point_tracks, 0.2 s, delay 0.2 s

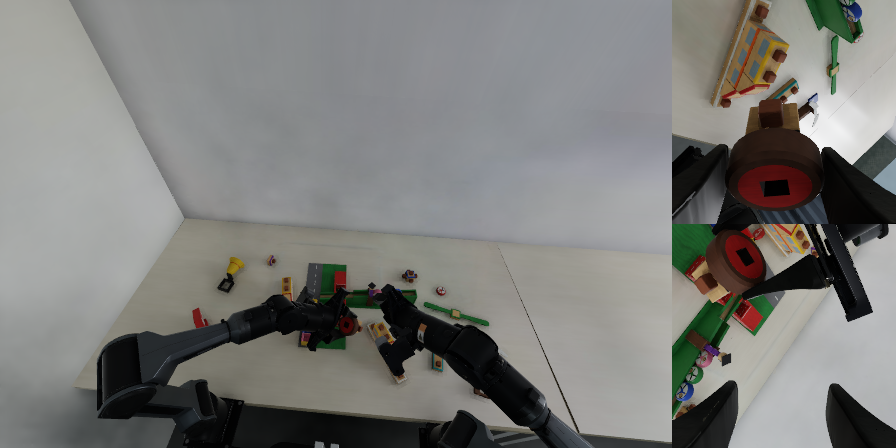R 108 190 608, -43 -5 90, -48 -83 -28, 50. L 27 257 689, 66 40 63, 51 -86 1, 51. Camera 906, 3 -69 -72
0: (421.7, 328.8, 0.500)
1: (390.2, 318.9, 0.618)
2: (376.9, 296.0, 0.599)
10: (312.9, 314.9, 0.613)
11: (353.4, 311.8, 0.689)
12: (339.3, 335.5, 0.689)

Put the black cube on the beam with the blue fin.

0: (421.1, 325.7, 0.506)
1: (383.5, 322.4, 0.614)
2: (376.5, 294.4, 0.604)
10: (310.0, 303.9, 0.609)
11: (350.8, 294.8, 0.682)
12: (348.1, 305.8, 0.685)
